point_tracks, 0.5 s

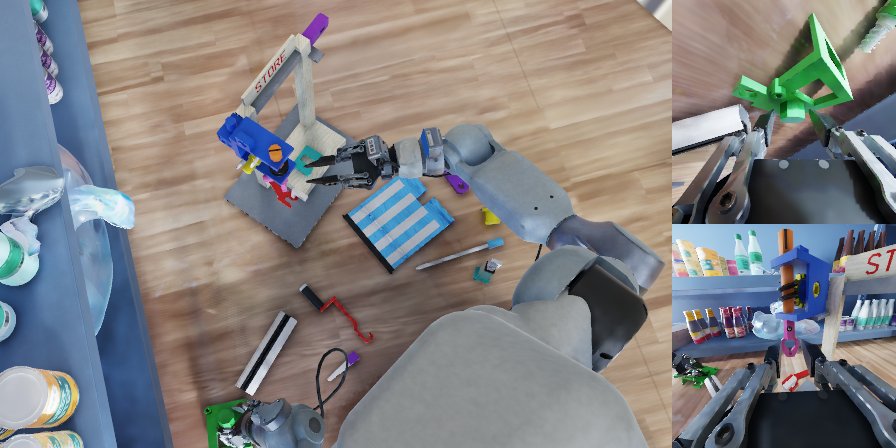R -46 -94 1214, -99 15 0, -15 -95 26, 28. L -222 399 1335, -53 16 84, -56 68 -48, 49. Camera 1433, 0 -27 -96
0: (374.7, 163.6, 1.214)
1: (312.9, 185.6, 1.208)
2: (309.3, 161.4, 1.221)
10: (252.0, 424.6, 1.235)
11: (216.7, 432.9, 1.319)
12: (238.1, 405.3, 1.352)

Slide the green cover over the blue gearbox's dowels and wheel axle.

0: (374.7, 163.6, 1.214)
1: (312.8, 185.8, 1.208)
2: (309.2, 161.2, 1.221)
10: (250.8, 424.0, 1.237)
11: (222.2, 423.7, 1.331)
12: (230.5, 413.1, 1.344)
